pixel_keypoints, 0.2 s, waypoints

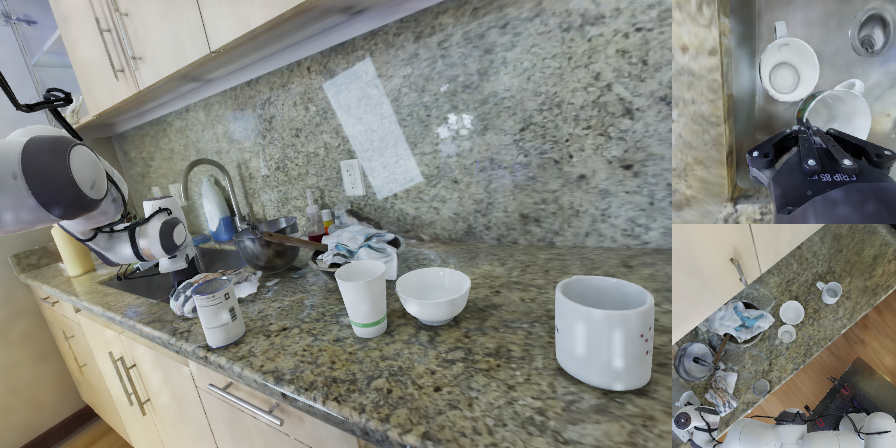R -415 246 965, 9 91 40, 51 -39 77, 4. Camera 499, -18 -95 -25

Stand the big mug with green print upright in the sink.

R353578512362630518366626510
